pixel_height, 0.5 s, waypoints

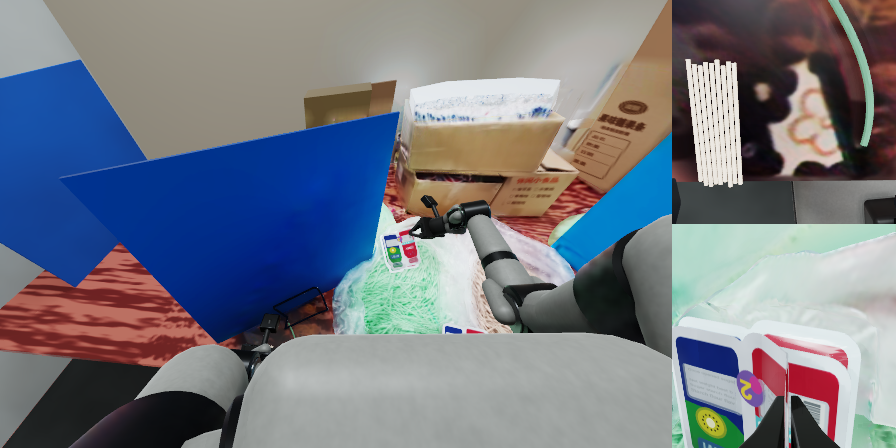R 271 602 542, -55 74 39, 83 42 37, 3. L -176 707 167, 3 96 29, 100 0 -9, 89. Base. Camera 792, 0 72 70, 100 0 0

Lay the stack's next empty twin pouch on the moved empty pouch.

R413232191500502499497 L273360085500500500500 B500500500
